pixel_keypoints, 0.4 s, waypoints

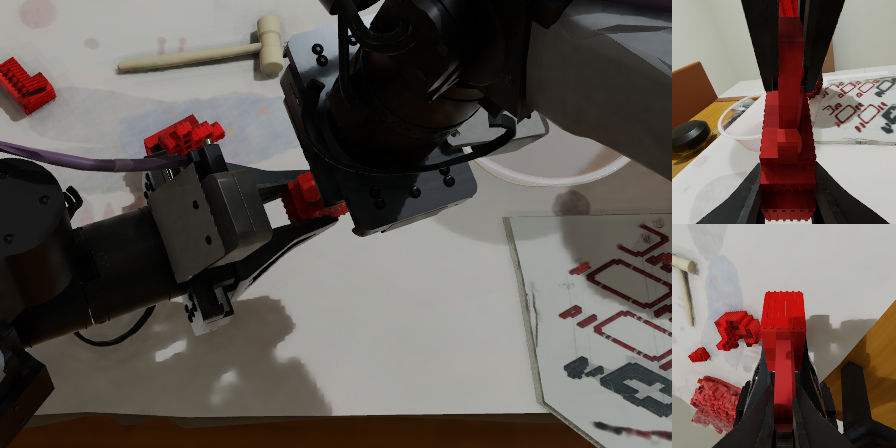R -1 -30 595, -27 26 93, 36 92 -15, 7. L -18 -12 657, 91 -31 27, 36 92 -17, 24. Camera 699, 4 -43 -90

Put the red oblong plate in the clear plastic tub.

R555278441460369448475428451 L279594526466530535455487530
